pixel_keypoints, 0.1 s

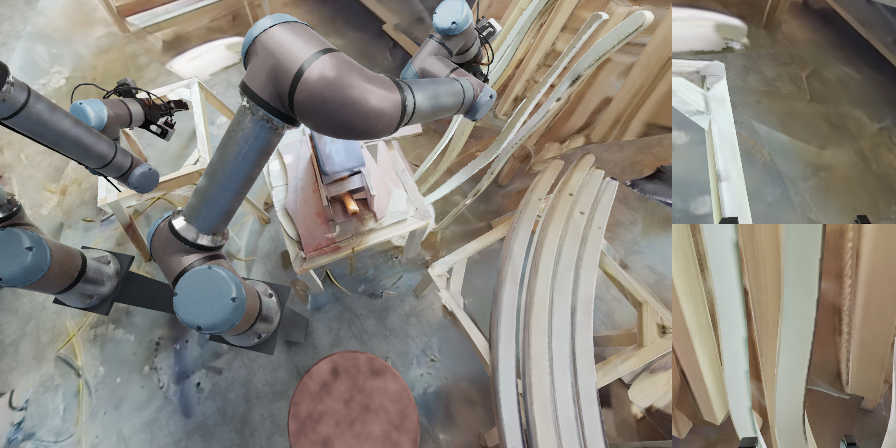R 416 -431 933, 54 6 84, 42 84 -34, 47. L -515 -373 1019, 27 -37 89, 92 -15 -35, 63. Camera 1264, -10 -38 -92

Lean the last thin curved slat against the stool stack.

done
